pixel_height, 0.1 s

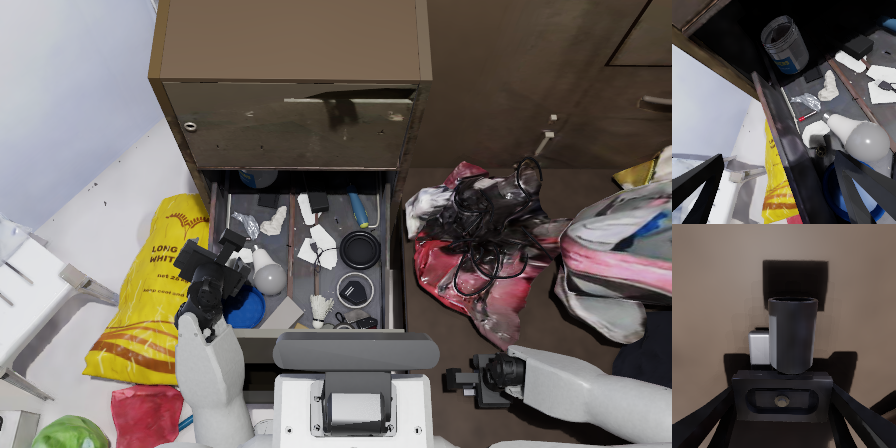R 357 1402 199, -5 100 1, -1 -1 100, 66. L -225 1152 424, -2 64 77, 85 42 -33, 89. Camera 1418, 1 92 39, 100 -1 0

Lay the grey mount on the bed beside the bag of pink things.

R482386007500500501488 L217252265500500500499
